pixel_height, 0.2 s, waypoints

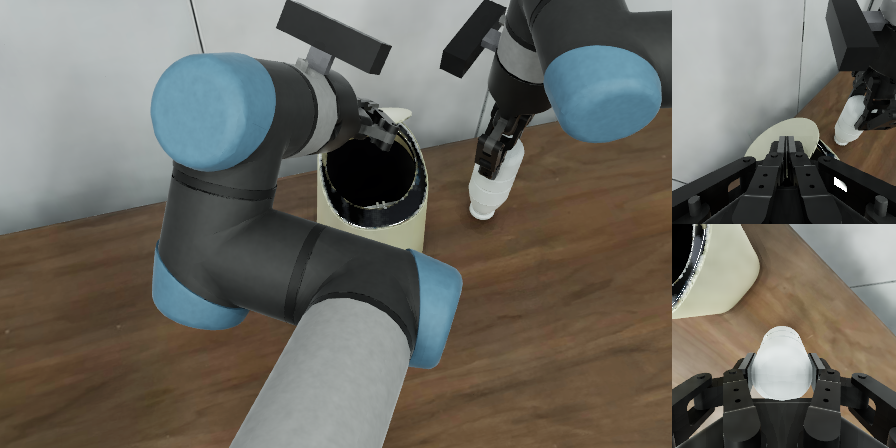R 193 639 485, -1 100 0, 55 0 83, 46. L 29 540 462, 39 70 60, 83 0 -55, 1. Camera 780, 0 86 52, 100 0 0

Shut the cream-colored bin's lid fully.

R498155136500500500460 L369136220499500500499
